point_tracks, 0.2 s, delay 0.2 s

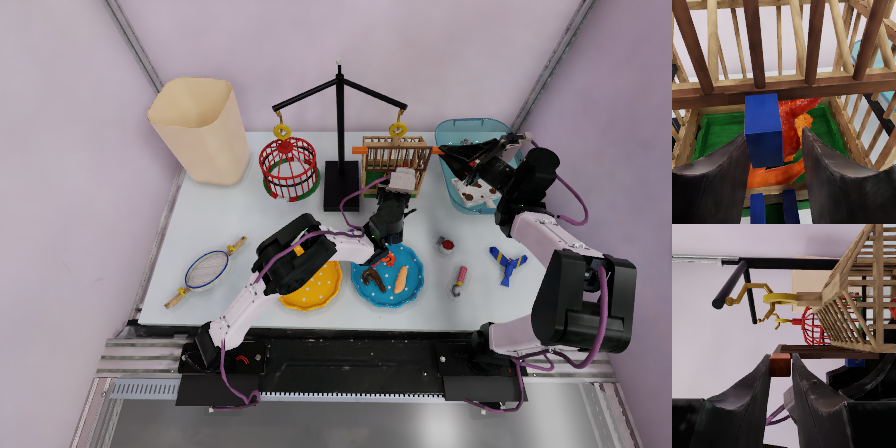R 249 -167 740, -62 -68 40, 3 49 87, 14. L 155 -126 878, 15 -91 39, 99 13 -7, 34. Camera 849, -3 -51 -86
0: (488.6, 183.5, 0.692)
1: (448.0, 145.1, 0.725)
2: (444.0, 155.3, 0.755)
10: (390.1, 217.2, 0.831)
11: (403.8, 178.1, 0.876)
12: (383.7, 175.8, 0.880)

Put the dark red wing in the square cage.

0: (488.6, 183.6, 0.692)
1: (447.1, 147.4, 0.732)
2: (444.8, 153.5, 0.749)
10: (391.1, 213.6, 0.839)
11: (399.0, 174.4, 0.884)
12: (391.6, 173.5, 0.886)
